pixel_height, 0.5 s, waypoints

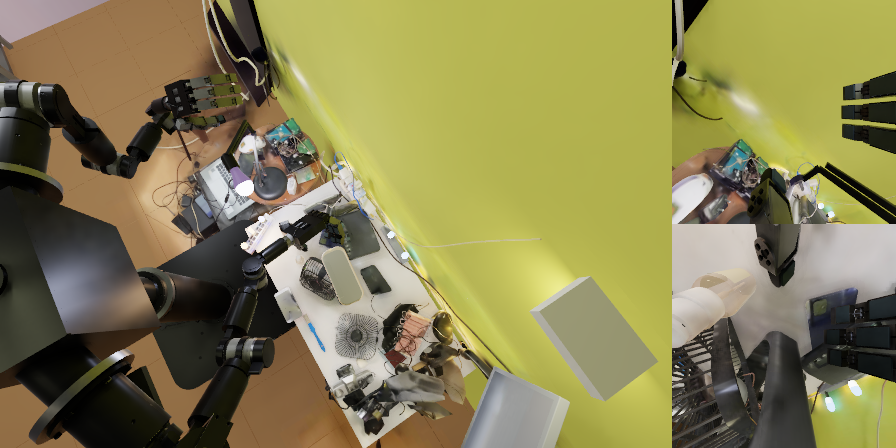R -86 1247 246, 21 76 -61, -97 8 -23, 81, tips -112 -53 139, -133 -139 125, -109 -162 138, -85 -183 130. L -386 982 670, 65 63 42, 54 -78 33, 114, tips -112 41 144, -161 174 130, -136 197 129, -109 216 121. Camera 1278, 0 97 26, 100 0 0

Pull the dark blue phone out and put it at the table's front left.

R314244050500501500499t501499500i499497508m500500500r500500500 L225108297t500500500i500500500m501499500r501499500
